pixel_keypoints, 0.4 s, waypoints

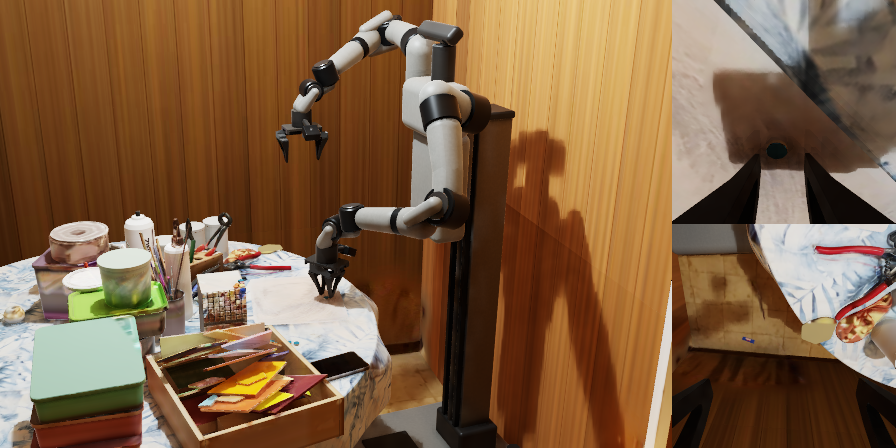R -95 -189 2197, 0 94 35, -94 11 -31, 89. L -25 178 2032, -1 94 33, 81 20 -54, 28. Camera 889, 0 -94 -34

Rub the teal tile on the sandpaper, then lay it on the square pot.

R466338500485398500448403500 L491538500499605500482597502
